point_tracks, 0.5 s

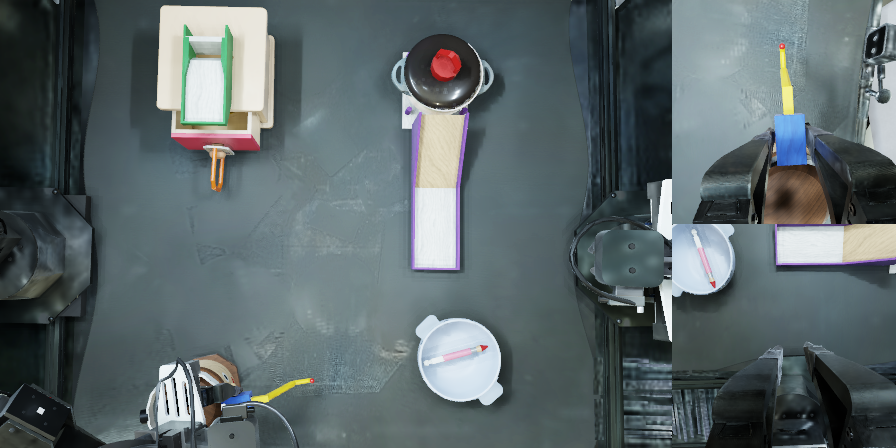R 294 40 602, -34 6 94, 1 -100 6, 15. L -127 230 695, 47 0 88, 14 99 -7, 22. Camera 854, 1 -6 -100
0: (707.2, 261.3, 0.490)
1: (601.0, 276.1, 0.601)
2: (600.3, 244.8, 0.603)
10: (167.0, 436.4, 0.589)
11: (239.0, 420.3, 0.693)
12: (234.9, 387.4, 0.696)

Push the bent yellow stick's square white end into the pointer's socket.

0: (707.5, 261.5, 0.489)
1: (601.1, 276.7, 0.601)
2: (600.4, 244.7, 0.603)
10: (178.7, 424.4, 0.634)
11: (243.7, 402.3, 0.739)
12: (241.9, 387.5, 0.740)
